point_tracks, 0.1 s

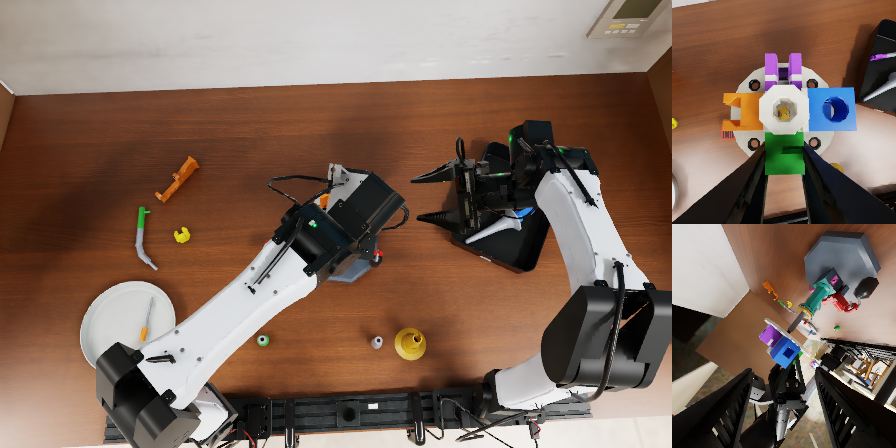R 143 -42 732, -92 7 38, 20 93 31, 64. L 14 6 729, 7 -11 99, 99 12 -6, 30. Camera 903, 0 -37 -93
0: (497.7, 192.1, 0.687)
1: (418.1, 175.0, 0.719)
2: (424.9, 222.2, 0.746)
10: (340.1, 238.2, 0.610)
11: (359.4, 229.7, 0.728)
12: (329.6, 226.0, 0.730)

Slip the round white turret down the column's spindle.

0: (497.7, 192.1, 0.687)
1: (418.1, 174.8, 0.719)
2: (425.0, 222.4, 0.746)
10: (335.8, 237.9, 0.601)
11: (346.1, 226.0, 0.720)
12: (334.1, 224.7, 0.720)
